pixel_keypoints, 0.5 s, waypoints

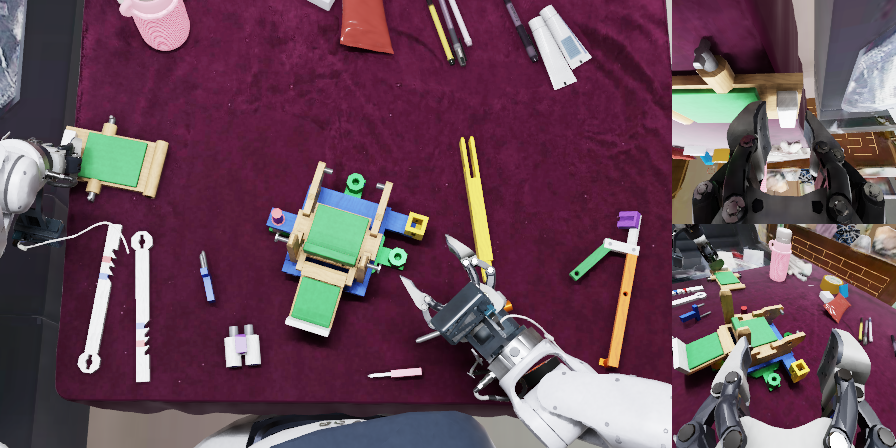R 114 45 1149, -66 -71 25, 72 -69 -4, 69. L -411 -106 1353, 7 -20 98, -98 -19 3, 32. Camera 1326, 0 -24 -97

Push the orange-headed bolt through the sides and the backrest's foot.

R654656500563590500615515500 L199409508224392507238396507
